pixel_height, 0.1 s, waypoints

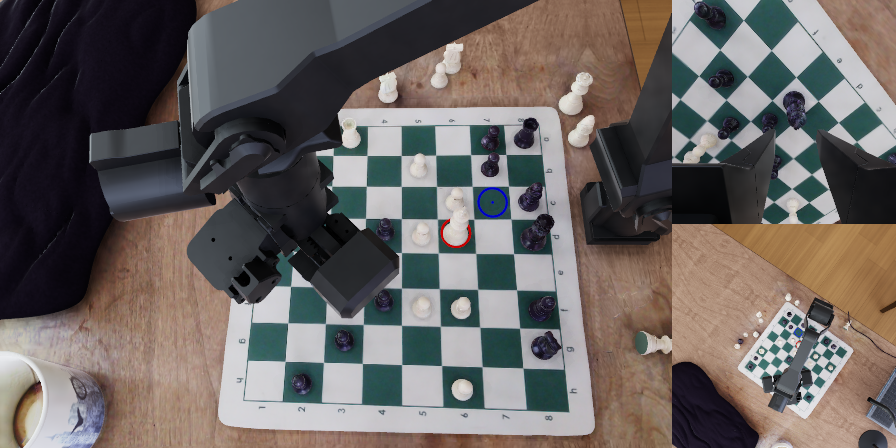R -68 489 177, 0 100 0, -68 0 73, 30. Camera 578, -8 93 37, 100 8 0

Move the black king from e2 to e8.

R304247079500501501501
